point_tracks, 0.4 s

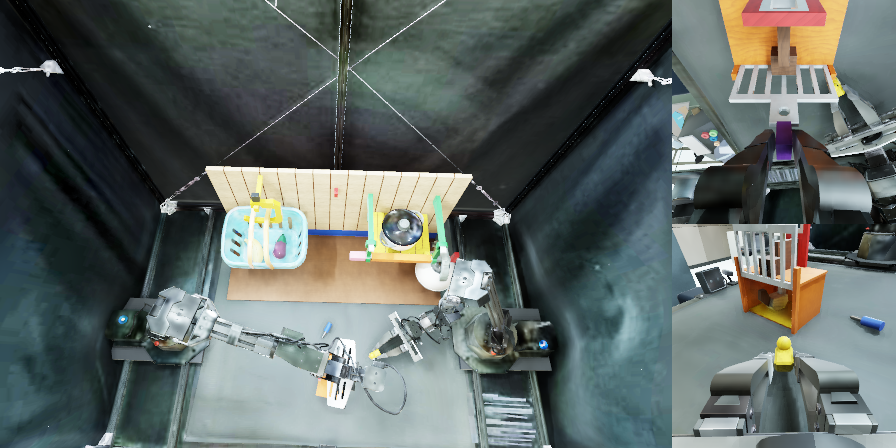R 125 383 1151, -87 50 2, -45 -81 38, 17. L 43 393 987, 38 47 80, 19 -88 43, 12. Camera 1228, 2 -44 -90
0: (413.1, 332.7, 1.149)
1: (381.1, 358.3, 1.144)
2: (375.0, 346.7, 1.158)
10: (334.8, 369.6, 0.891)
11: (354.0, 370.9, 0.993)
12: (351.8, 384.0, 0.980)

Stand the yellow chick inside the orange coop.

0: (413.8, 332.5, 1.145)
1: (380.2, 355.3, 1.143)
2: (376.9, 349.0, 1.151)
10: (334.8, 369.6, 0.891)
11: (353.6, 373.3, 0.991)
12: (352.2, 381.5, 0.983)
